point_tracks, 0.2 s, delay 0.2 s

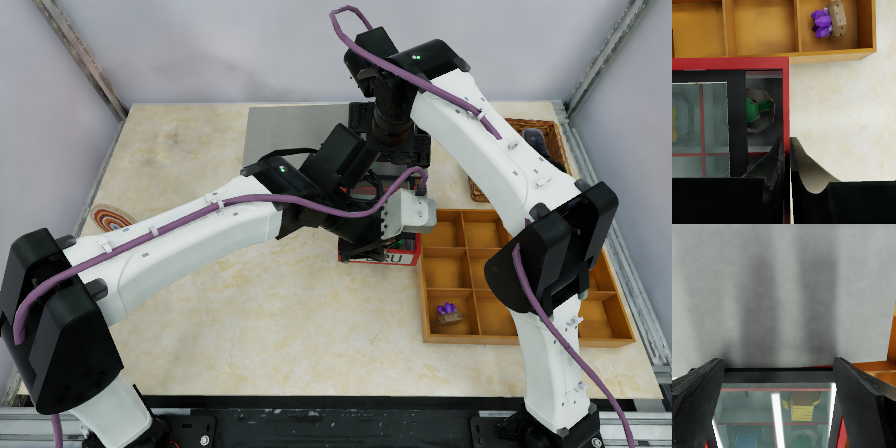R 87 -104 679, 5 11 99, 100 4 -5, 79. L 76 48 619, 73 39 57, -7 87 -49, 4. Camera 709, -2 -50 -87
0: (391.3, 144.9, 0.560)
1: (356.8, 164.8, 0.682)
2: (412.9, 166.9, 0.677)
10: (328.3, 225.1, 0.551)
11: (383.1, 260.2, 0.613)
12: (383.3, 246.9, 0.624)

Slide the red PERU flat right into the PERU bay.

0: (389.2, 138.6, 0.549)
1: (354.9, 156.8, 0.671)
2: (412.0, 159.7, 0.665)
10: (328.5, 224.9, 0.551)
11: (383.5, 258.6, 0.614)
12: (383.6, 247.4, 0.623)
